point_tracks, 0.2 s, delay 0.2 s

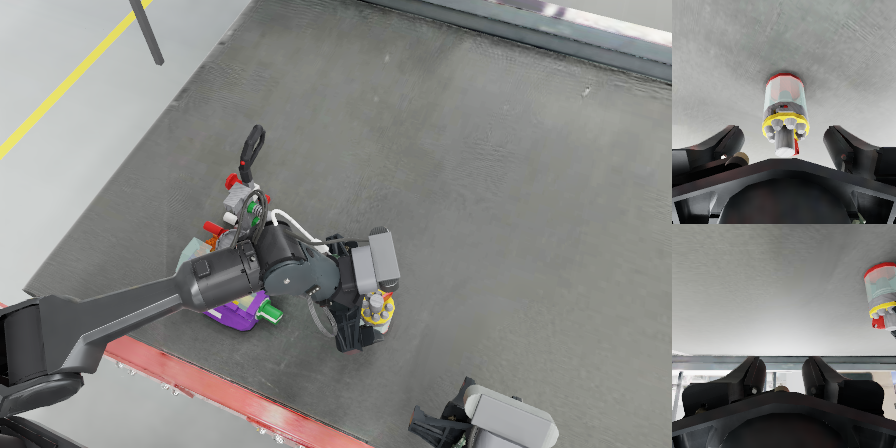R 178 205 552, 31 -38 87, -93 -33 19, 32. L 45 116 695, 50 36 79, -13 -87 48, 77. Camera 760, 0 -49 -87
0: (486.1, 491.2, 0.448)
1: (512.5, 410.3, 0.547)
2: (468.1, 392.3, 0.557)
10: (324.2, 281.8, 0.601)
11: (361.7, 273.1, 0.718)
12: (372.6, 336.1, 0.672)

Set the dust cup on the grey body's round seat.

0: (485.9, 491.2, 0.448)
1: (513.0, 410.5, 0.547)
2: (467.7, 392.1, 0.557)
10: (329.3, 283.2, 0.614)
11: (364.9, 274.8, 0.732)
12: (375.9, 337.2, 0.685)
